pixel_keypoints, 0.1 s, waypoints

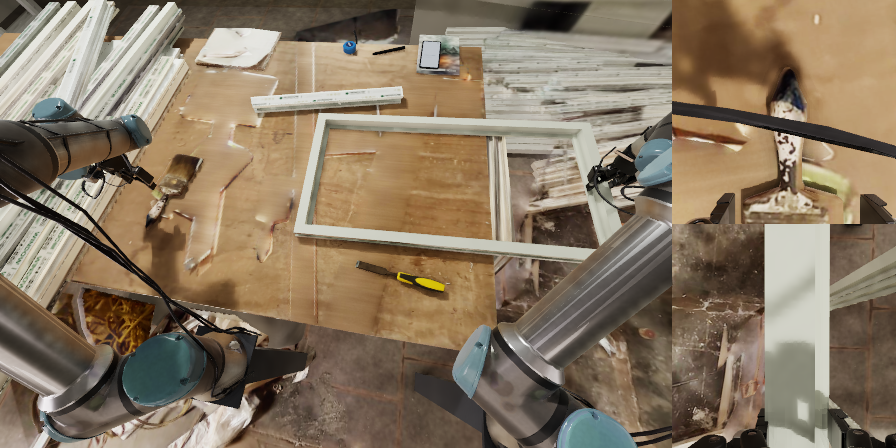R 837 -118 905, 8 43 90, -99 -8 13, 44. L -639 -131 940, 7 43 90, -95 -24 19, 87. Camera 859, -8 -42 -90

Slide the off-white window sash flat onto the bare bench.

R776406502749442505741441499 L281408500295436501323446499
